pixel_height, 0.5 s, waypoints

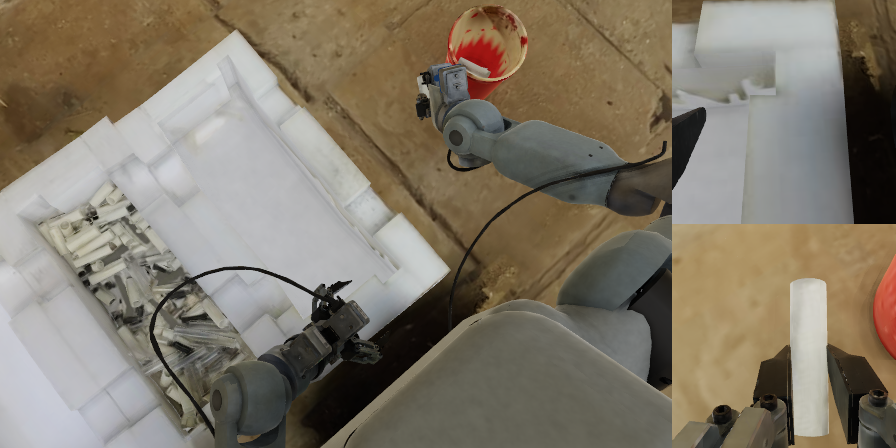R 184 1243 546, -13 82 56, 97 0 23, 19. L 58 1069 100, 57 67 47, 64 0 -77, 100. Camera 1331, 0 98 22, 100 0 0

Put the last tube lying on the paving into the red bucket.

R449063186486528500481 L371306260500500500501
